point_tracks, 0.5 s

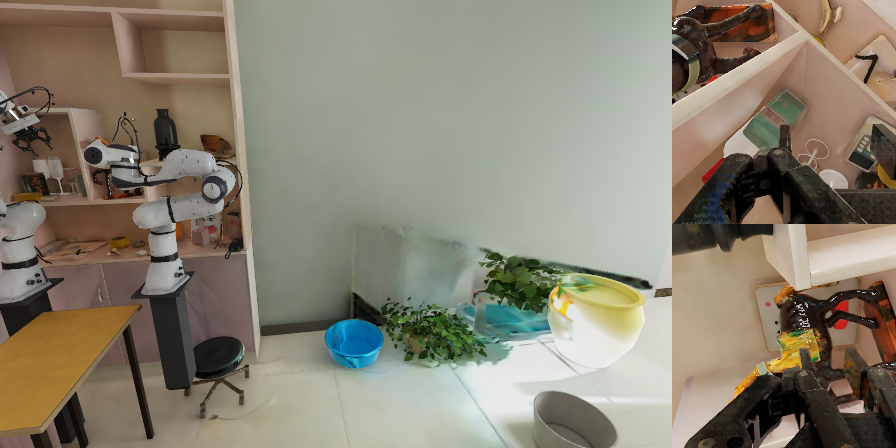R -1045 -299 1569, -30 -9 95, -10 99 7, 30. L -1423 -354 1563, 16 69 71, -64 62 -46, 60. Camera 711, 0 -96 -29
0: (113.5, 160.5, 1.455)
1: (122.6, 157.6, 1.568)
2: (122.0, 168.0, 1.571)
10: (22.9, 129.2, 1.478)
11: (35.1, 155.6, 1.544)
12: (52.4, 147.2, 1.581)

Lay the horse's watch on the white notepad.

0: (105.2, 159.4, 1.487)
1: (113.8, 155.2, 1.596)
2: (114.2, 165.4, 1.603)
10: (18.0, 122.4, 1.468)
11: (33.1, 148.1, 1.547)
12: (49.8, 139.1, 1.572)
